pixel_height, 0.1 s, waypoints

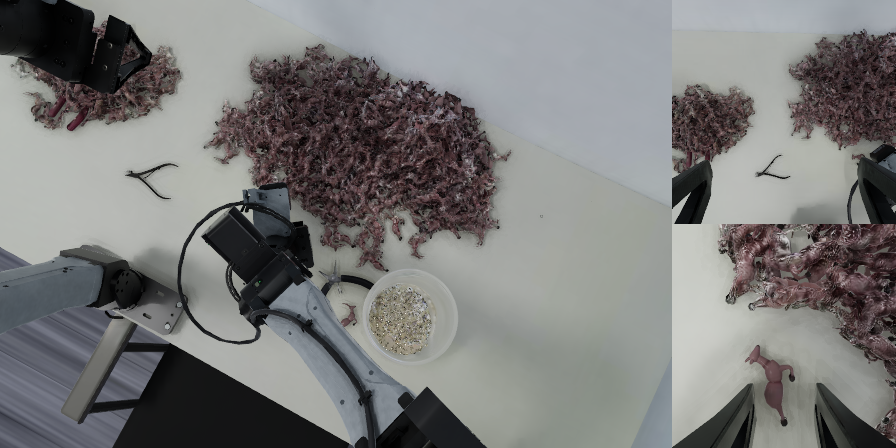R -87 736 94, -4 90 43, 99 -3 15, 40. L -248 439 267, 23 88 41, 89 -2 -46, 98. Camera 753, 0 99 15, 100 0 0

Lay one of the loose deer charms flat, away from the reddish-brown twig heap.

R280231016502499502501 L100036314
